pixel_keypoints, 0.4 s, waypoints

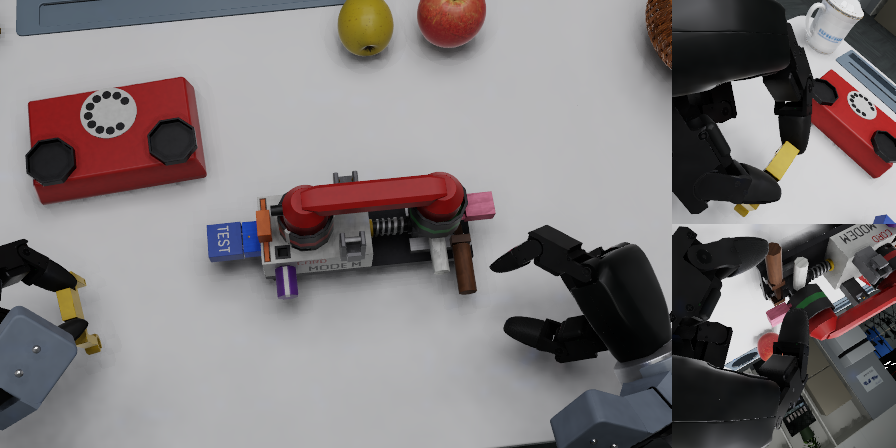R 149 60 709, -76 -2 66, -26 -91 -33, 46, tips 3 55 130, 1 110 124, -41 42 60. L -226 68 702, 62 0 79, 27 94 -22, 25, tips 6 -67 119, 2 -106 125, -40 -49 61. Camera 776, 0 -34 -94

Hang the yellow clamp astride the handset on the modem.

R812621500680658501664549499t500500500i500500500m500500500 L265658424390596441382542415i500500500m500500500
